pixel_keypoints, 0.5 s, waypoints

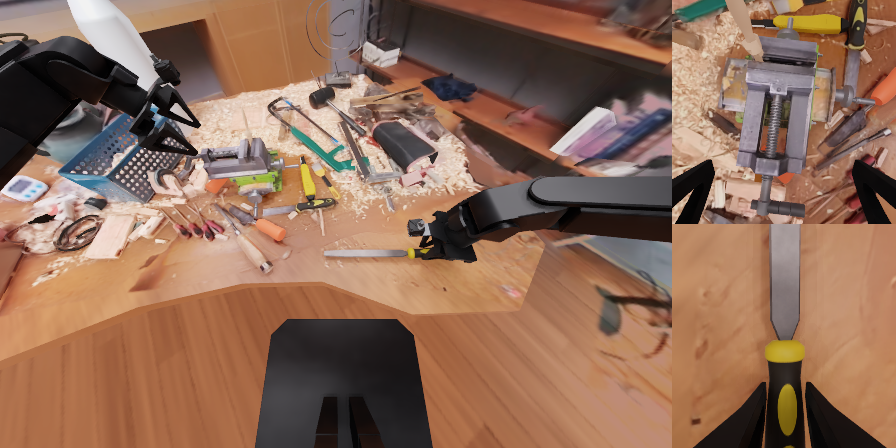R 208 63 466, -28 48 83, 1 -87 50, 28. L -325 -199 456, 51 31 80, 27 83 -49, 99. Base. Camera 465, 0 -51 -86

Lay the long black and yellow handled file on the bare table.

R630507514588548526587536496 L290304506358395504362347504 B500500500
